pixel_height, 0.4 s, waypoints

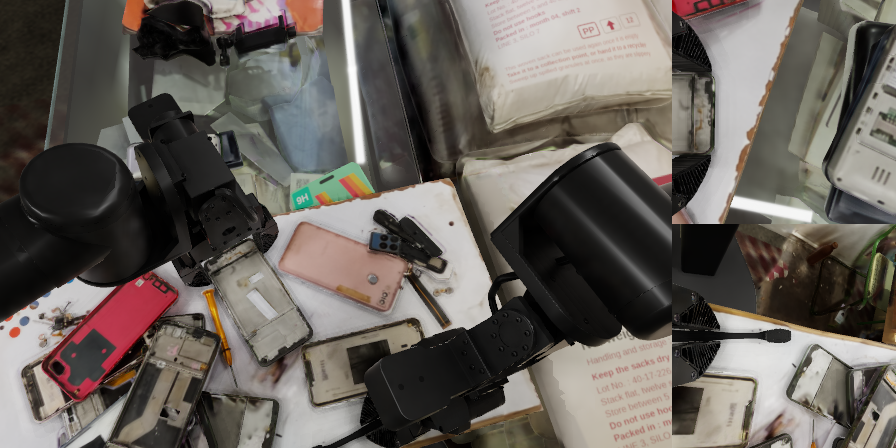R 45 602 56, -48 85 -22, -41 1 91, 9. L -134 615 257, -4 100 6, 83 0 55, 73. Camera 621, 0 89 45, 100 0 0

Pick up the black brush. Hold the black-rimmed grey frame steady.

R366397048501528495491 L233259006500500500490
